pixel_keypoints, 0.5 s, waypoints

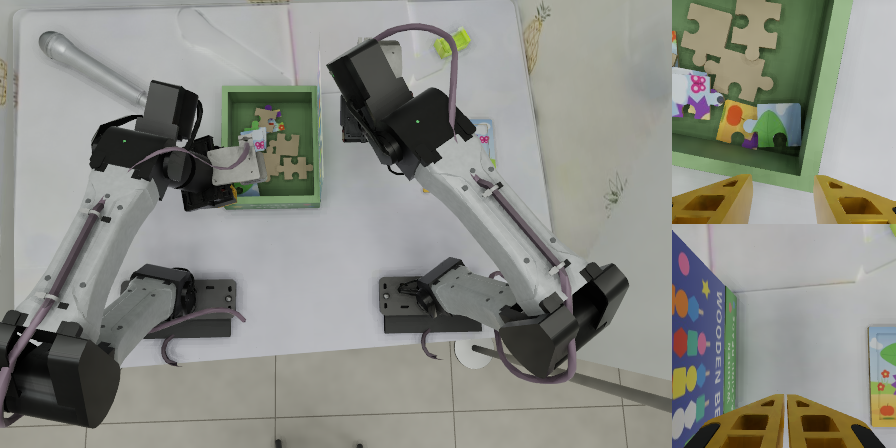R 52 -173 699, -6 -36 93, 100 -3 5, 0. L -179 -71 758, 30 5 95, 21 97 -11, 29. Camera 859, 7 -16 -98

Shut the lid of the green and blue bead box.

R480346489472329491485330491 L271451549350452503337409504
